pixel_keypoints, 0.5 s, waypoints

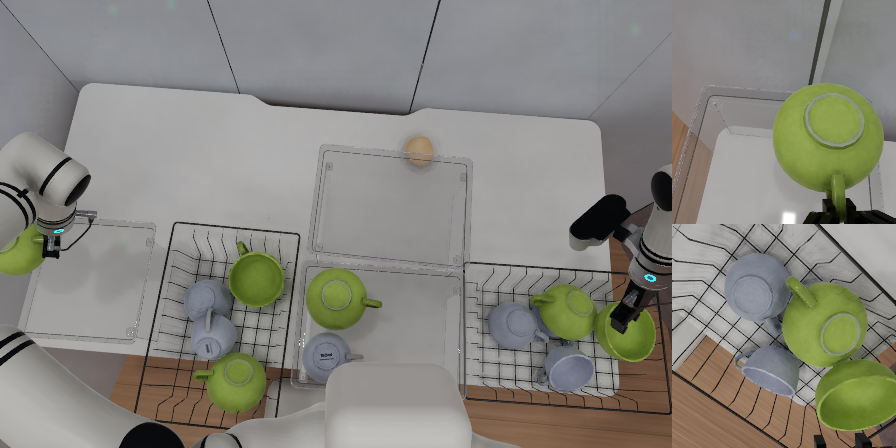R 472 156 818, 22 62 75, 77 -58 26, 27. L -489 28 875, -45 28 85, -5 -95 29, 11. Camera 1032, 0 -29 -96

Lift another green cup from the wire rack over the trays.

R795618566772681560787657558 L224497518226518515225535519
